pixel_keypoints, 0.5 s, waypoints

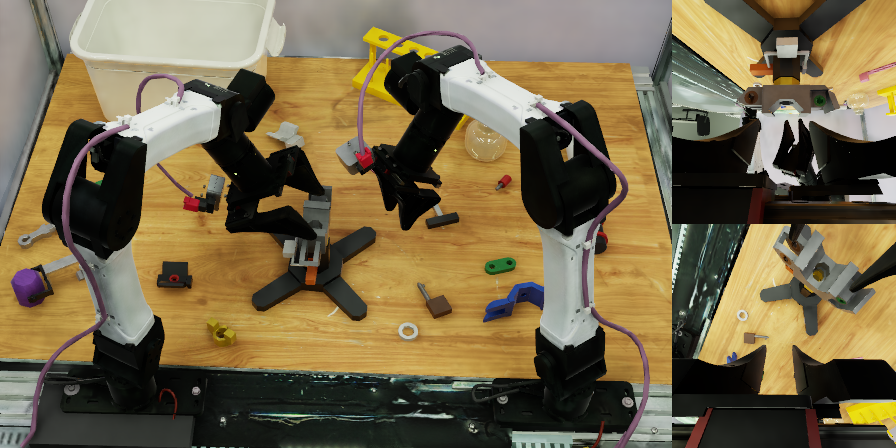R 90 -18 1396, -47 77 43, -49 -63 60, 38. L -43 -20 1389, 49 62 61, 13 -75 65, 79. Camera 1199, 0 -64 -77

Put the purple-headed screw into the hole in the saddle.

R623365506589476511584440521 L423380486471425486462496489
